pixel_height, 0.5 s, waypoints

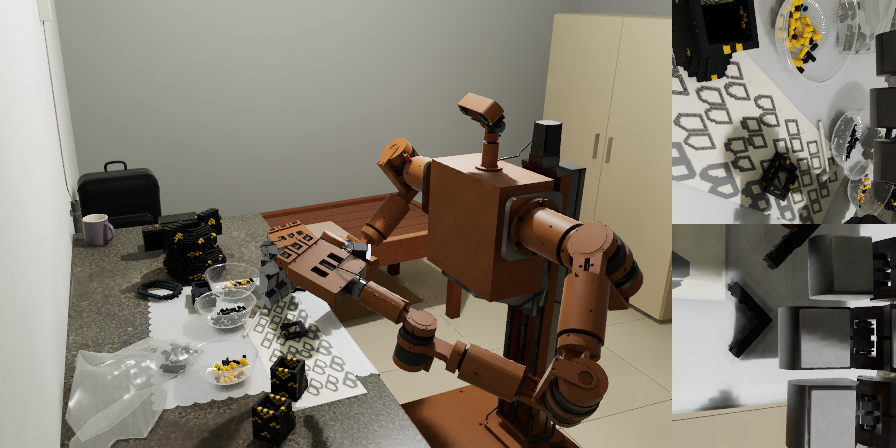R -169 825 1776, 3 99 -11, -52 -8 -85, 8, tips -135 -60 124, -118 -79 114, -84 -96 111, -63 -121 99. L -33 642 1309, 9 93 37, -98 15 -13, 78, tips -134 52 135, -170 140 128, -145 168 127, -119 192 115. Base. Head -9 43. Camera 868, 0 34 94, 100 0 0

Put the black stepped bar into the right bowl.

R287264093499500503499t500501501i500500500m499499500r500500500 L321292226500500500498t501500500i499500500m500500500r500500500 B500500499 E500499
